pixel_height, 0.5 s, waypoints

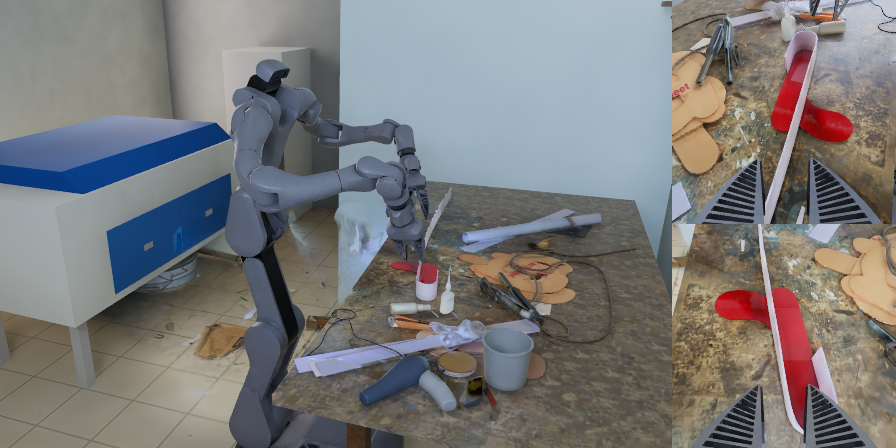R 238 722 1688, 27 86 43, 92 -10 -37, 40. L 300 712 2030, 12 74 -66, -99 10 -7, 44. Base. Camera 848, 0 34 94, 100 0 0

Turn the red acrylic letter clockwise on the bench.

R415267080503483510495 L419235082501517512499
